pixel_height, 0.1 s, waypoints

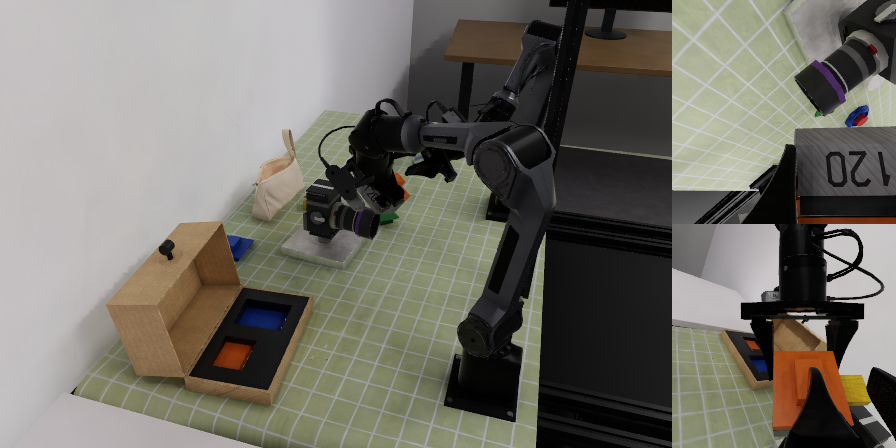R 135 506 1075, -80 -1 -60, -53 -44 72, 37. L 70 549 1023, -1 85 53, -56 -44 70, 68. Camera 745, 0 52 86, 100 0 0

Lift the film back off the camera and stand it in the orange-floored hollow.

R394148252503512494501 L372193196500500501459
